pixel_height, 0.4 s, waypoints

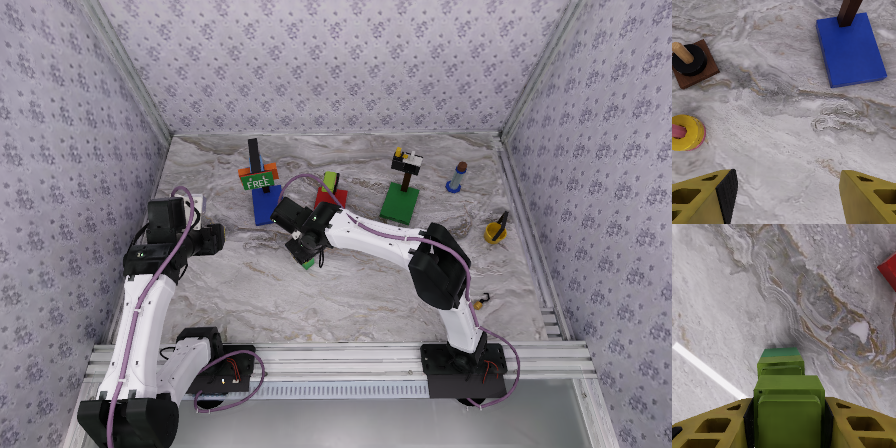R -84 863 430, -19 94 28, 76 -4 65, 31. L -315 757 418, -2 77 64, 100 0 3, 53. Camera 957, -1 86 50, 100 1 0

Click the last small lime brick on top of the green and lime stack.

R305249088498497502489 L204233199500500500501
